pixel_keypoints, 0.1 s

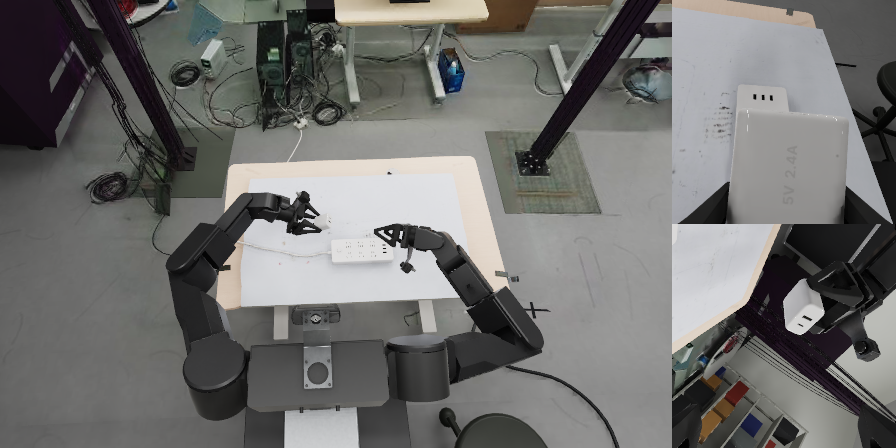R 138 23 1216, -88 -15 45, -46 0 -89, 78. L -56 -1 1287, 89 32 33, -4 78 -63, 49. Camera 1326, 1 -48 -88

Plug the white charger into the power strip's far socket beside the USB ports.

R574510523539497515528514511 L447482492483506499483495478
